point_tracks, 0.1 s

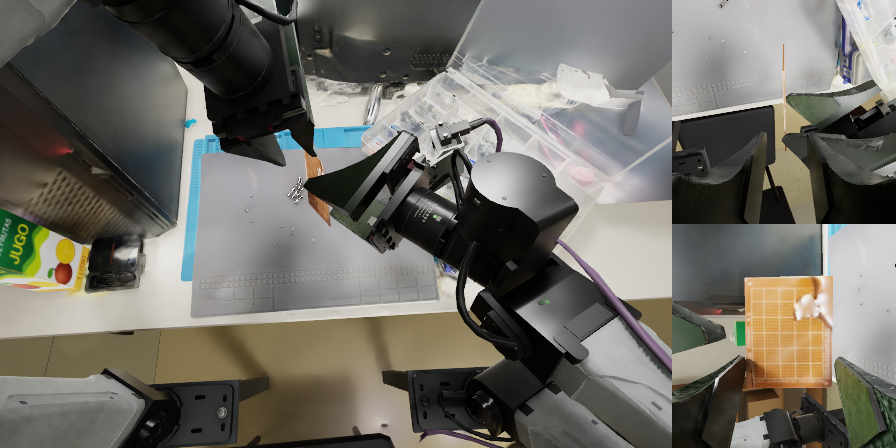R -6 -31 393, -73 -50 48, 33 36 87, 74. L -45 -81 344, 27 11 96, 95 -21 -25, 33. Camera 543, 3 -39 -92
0: (415.1, 251.9, 0.336)
1: (316.1, 179.6, 0.352)
2: (343.2, 213.2, 0.434)
10: (224.1, 90.1, 0.229)
11: (316.2, 140.3, 0.337)
12: (270.2, 153.6, 0.351)

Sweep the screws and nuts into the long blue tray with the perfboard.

0: (415.1, 251.8, 0.336)
1: (323.1, 188.2, 0.370)
2: (338.1, 206.8, 0.416)
10: (240.0, 106.8, 0.253)
11: (320.5, 147.8, 0.362)
12: (278.1, 160.3, 0.375)
